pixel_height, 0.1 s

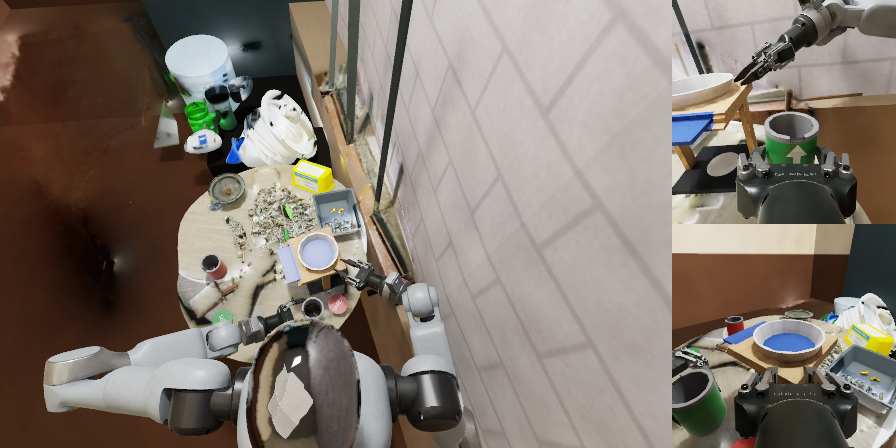R 17 1098 402, -77 39 51, 55 -1 83, 37. L -68 1176 274, 85 36 38, 36 10 -93, 71. Camera 1281, 0 89 45, 100 -1 0

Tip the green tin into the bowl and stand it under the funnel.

R340267176498500499499 L315304168514510507459
